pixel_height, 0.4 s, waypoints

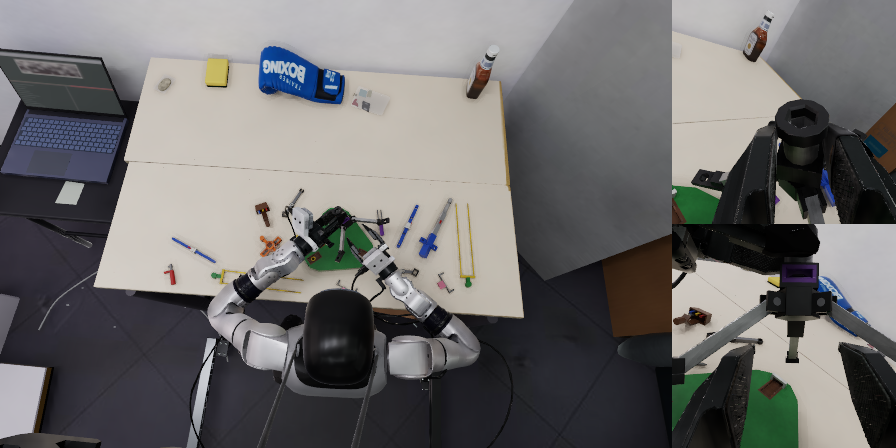R 68 930 301, -62 -1 79, 74 -34 58, 48. L 20 886 340, 73 0 68, 58 -52 -63, 24. Camera 1079, 1 94 33, 100 -1 0

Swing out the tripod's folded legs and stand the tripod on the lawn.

R362238145499502498499 L339214193500500500476
